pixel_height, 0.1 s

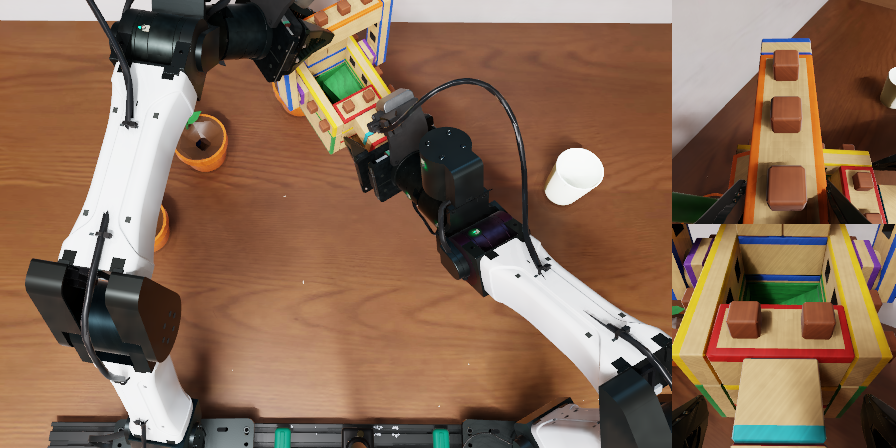R 50 682 381, -49 37 78, 84 0 53, 72. L -23 566 458, 73 51 45, 52 -1 -85, 31. Camera 901, 0 94 34, 100 0 0

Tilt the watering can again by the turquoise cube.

R373131220500501500495 L318029335500500500469
